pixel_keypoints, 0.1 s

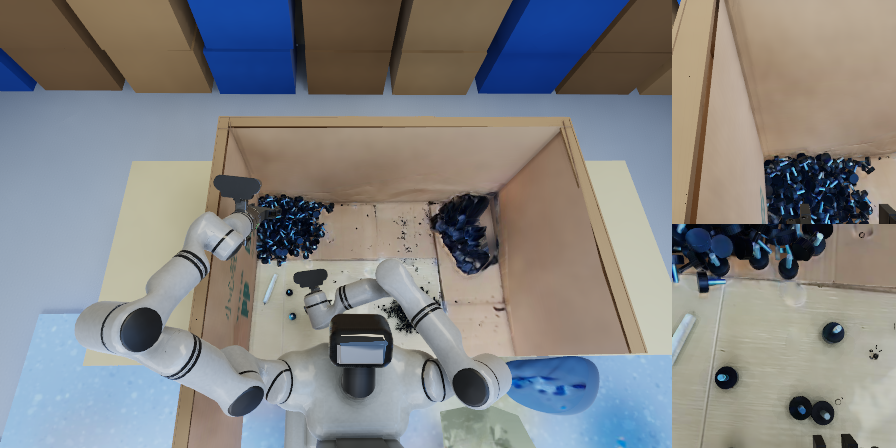R -57 276 1161, -4 21 98, 99 -12 6, 18. L -198 -43 939, 5 -22 97, 99 11 -3, 62. Camera 1237, 2 -37 -93

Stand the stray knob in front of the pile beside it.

R483632489477637487491634487 L416490500
